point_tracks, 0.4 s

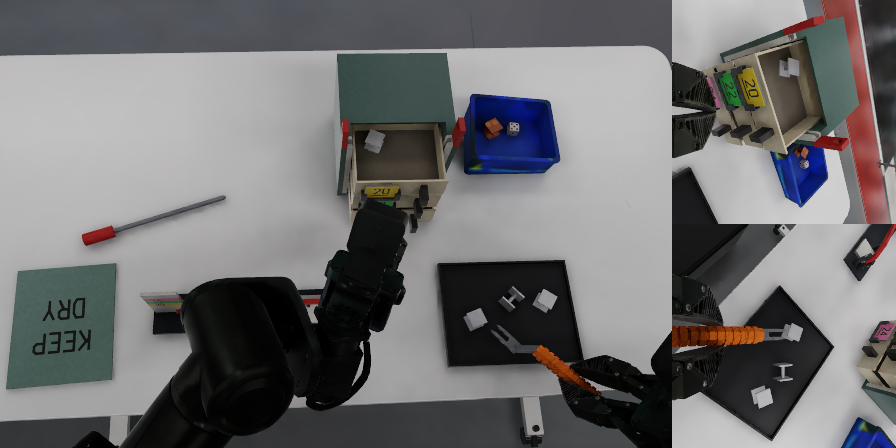R 294 192 762, -44 -8 89, 71 -64 29, 18. L 64 13 788, 27 -43 86, 93 35 -12, 0. Camera 858, 4 -38 -92
0: (660.2, 412.8, 0.655)
1: (562.9, 389.5, 0.757)
2: (581.1, 367.7, 0.768)
10: (364.3, 281.3, 0.684)
11: (393.1, 236.8, 0.787)
12: (378.5, 231.3, 0.789)

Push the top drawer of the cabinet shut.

0: (660.8, 414.7, 0.655)
1: (567.8, 386.3, 0.759)
2: (577.3, 374.7, 0.765)
10: (389.3, 236.0, 0.692)
11: (413.9, 199.7, 0.796)
12: (399.5, 194.1, 0.798)
